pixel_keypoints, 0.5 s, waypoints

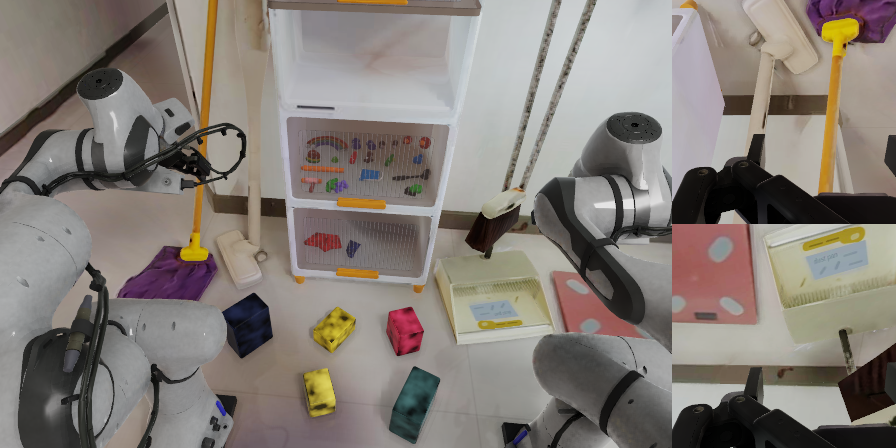R 475 12 937, 16 44 89, -98 -2 19, 89. L -336 -102 998, 5 32 95, -99 -9 8, 89. Camera 1002, 1 -75 -66

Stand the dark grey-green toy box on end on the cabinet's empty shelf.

R657561505685624465629610490
